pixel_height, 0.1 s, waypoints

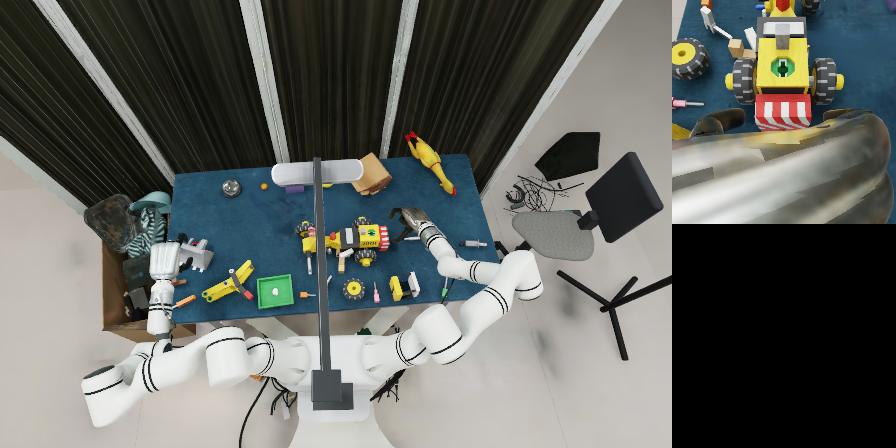R 194 1225 606, -71 70 -5, -6 0 100, 75, tips -9 74 139, -18 139 151, -18 82 83, -33 77 73, -53 77 67. L -457 1115 480, 30 74 60, -18 -58 80, 49, tips -3 85 144, 13 129 162, 19 77 104, 39 77 99, 54 76 80. Camera 1356, 0 89 45, 100 0 0

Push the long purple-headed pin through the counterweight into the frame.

R390229128500500501507t500500500i500500500 L188250240499501499501t500501499i500500500r500500500
